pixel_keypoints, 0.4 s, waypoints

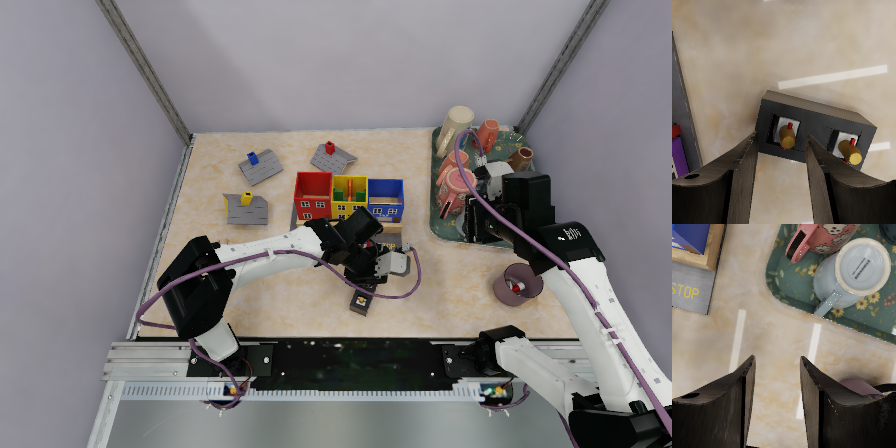R 303 1 738, -9 -25 96, 98 -17 5, 33. L 84 135 828, 59 47 65, -15 86 -48, 33. Camera 863, -3 -50 -87

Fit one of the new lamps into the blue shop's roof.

R667525500623504500648498500 L506553503532595505535569501
